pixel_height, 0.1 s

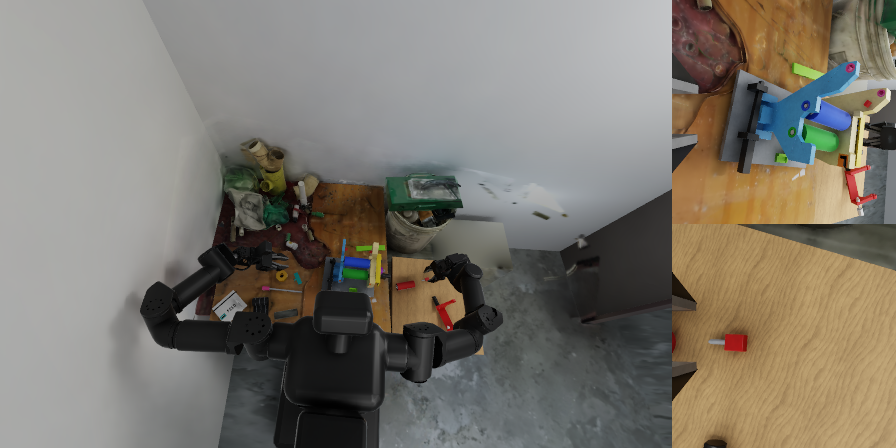R 485 1388 451, -27 96 -1, 33 8 -94, 37. L -197 1203 443, 77 63 8, 11 0 -99, 30. Camera 1424, 2 88 47, 100 -2 0

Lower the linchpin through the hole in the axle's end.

R431276037497502498499 L284263221500500500501
